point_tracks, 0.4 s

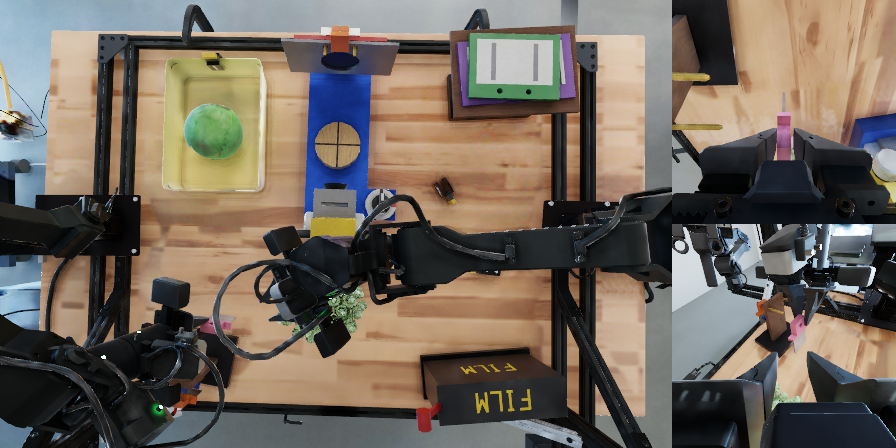R -94 121 530, -76 46 46, -46 -88 12, 24. L -220 167 595, 36 -3 93, 13 -99 -8, 12. Camera 737, -2 -3 -100
0: (333.6, 273.9, 0.474)
1: (278.5, 320.5, 0.528)
2: (265.1, 293.2, 0.533)
10: (137.6, 352.6, 0.483)
11: (202.3, 316.6, 0.594)
12: (200.4, 335.4, 0.596)

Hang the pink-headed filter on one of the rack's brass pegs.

0: (331.1, 278.0, 0.477)
1: (276.3, 324.6, 0.529)
2: (262.5, 297.2, 0.534)
10: (132.0, 358.5, 0.485)
11: (196.9, 326.0, 0.597)
12: (195.5, 337.8, 0.598)
